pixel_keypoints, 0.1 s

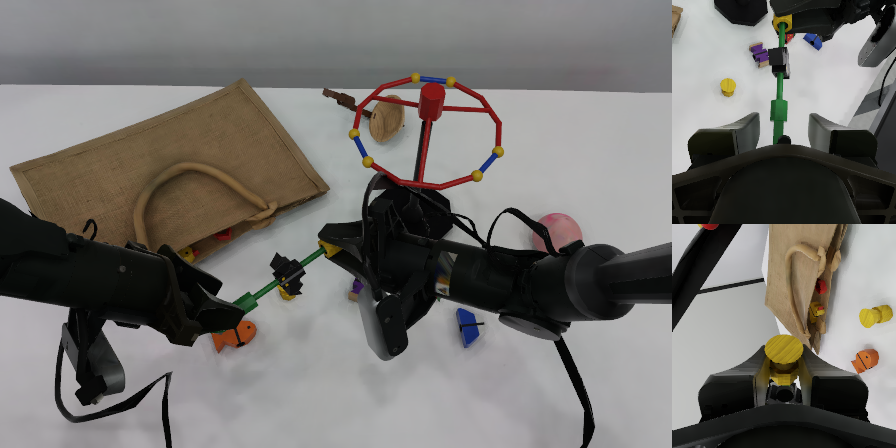R -1 21 616, -83 -20 53, 22 74 63, 22. L -119 79 556, 64 27 72, 57 45 -69, 45. Camera 698, -2 -54 -84

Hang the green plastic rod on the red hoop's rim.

R597567500496519511501538489 L291576513407643524378587517
